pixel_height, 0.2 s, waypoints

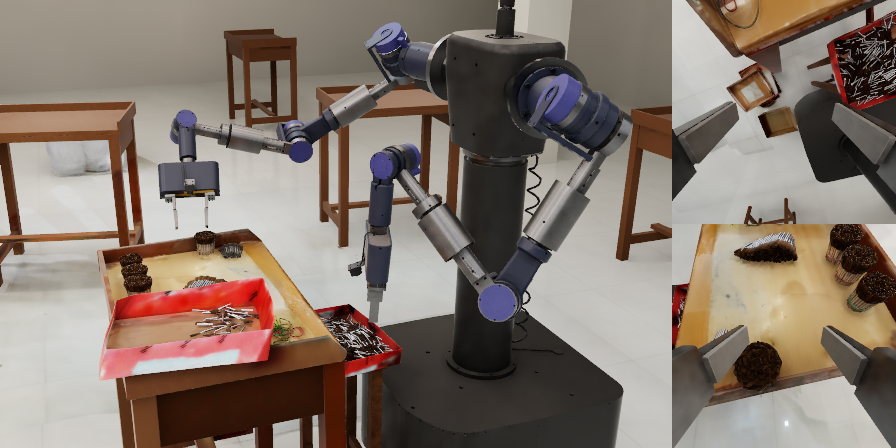R -379 713 1962, 12 74 -66, -98 -1 -19, 70. L 77 738 1519, -6 100 0, 0 0 100, 89. Camera 808, 0 34 94, 100 0 0

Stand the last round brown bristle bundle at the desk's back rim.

R203220093501482499501 L373306068500499499501
